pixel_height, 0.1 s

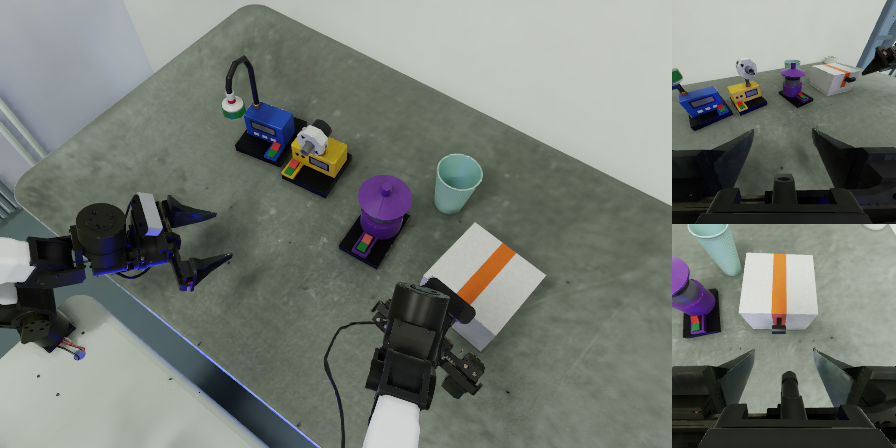R 149 701 211, 40 82 40, 71 0 -70, 79. L -197 711 386, 85 35 39, 41 0 -91, 83. Camera 821, 0 87 50, 100 0 0

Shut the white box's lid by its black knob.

done
